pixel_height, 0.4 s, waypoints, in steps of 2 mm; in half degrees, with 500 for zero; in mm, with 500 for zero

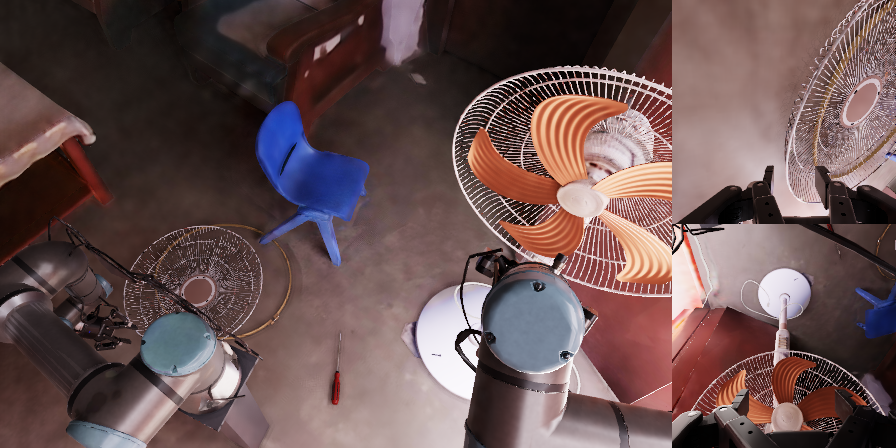R 272 602 293, 39 78 50, -79 0 61, 88. L -685 1561 570, 67 74 9, 43 -49 76, 46. Camera 1676, 0 84 54, 100 0 0

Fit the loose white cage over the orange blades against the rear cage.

R535283537 L154339028500500500499
